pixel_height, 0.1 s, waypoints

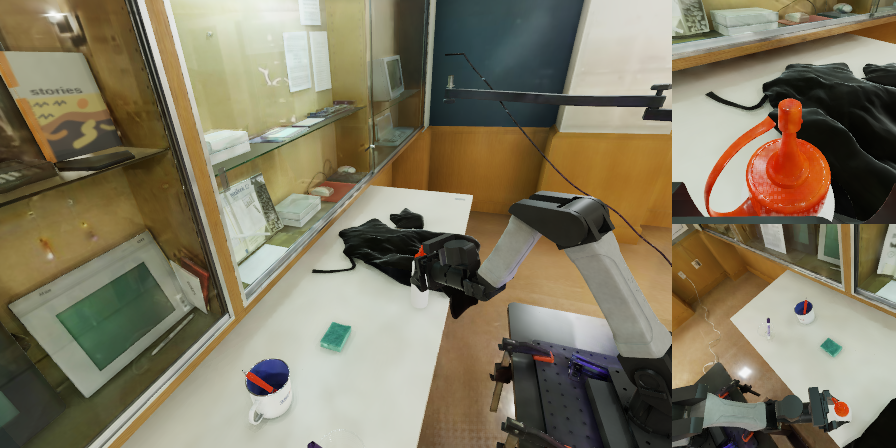R 211 612 797, -46 31 83, 87 0 49, 49. Camera 707, -3 46 89, 100 7 0

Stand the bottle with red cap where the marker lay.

R415275125500500500490
